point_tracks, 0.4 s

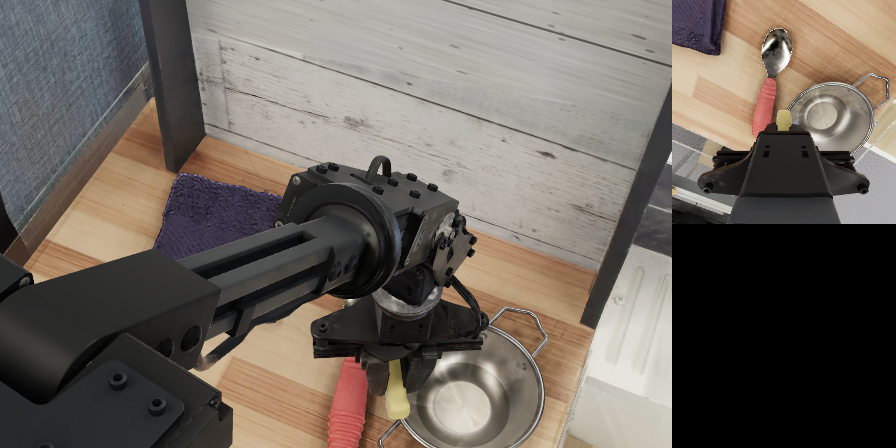R 36 90 606, -2 61 79, 100 -5 6, 13. Camera 600, 0 -59 -81
0: (410.3, 256.4, 0.511)
1: (368.0, 372.4, 0.605)
2: (421.0, 369.3, 0.607)

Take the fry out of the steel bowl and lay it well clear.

0: (304.7, 270.8, 0.522)
1: (292.0, 378.1, 0.618)
2: (323.7, 381.0, 0.617)
